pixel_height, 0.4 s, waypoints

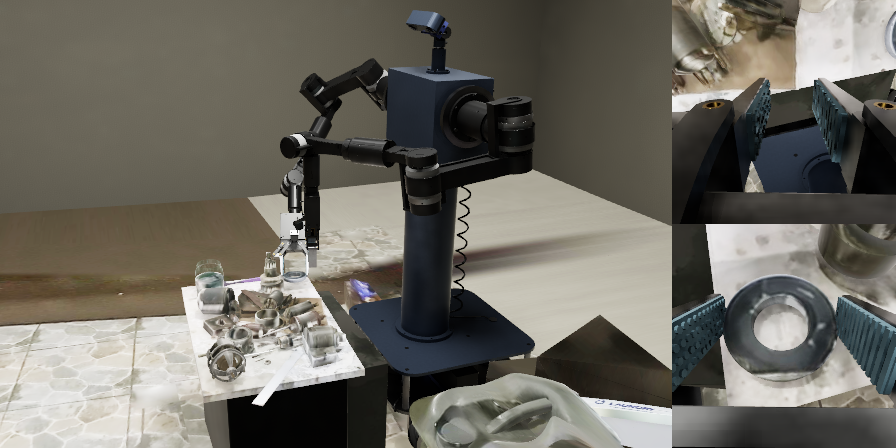R -130 874 1930, 2 71 -70, -100 0 -4, 69. L -69 761 1783, -1 100 0, -9 0 100, 30. Camera 894, 0 34 94, 100 0 0

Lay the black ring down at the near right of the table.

R295275018500500500515 L312260133500500500502
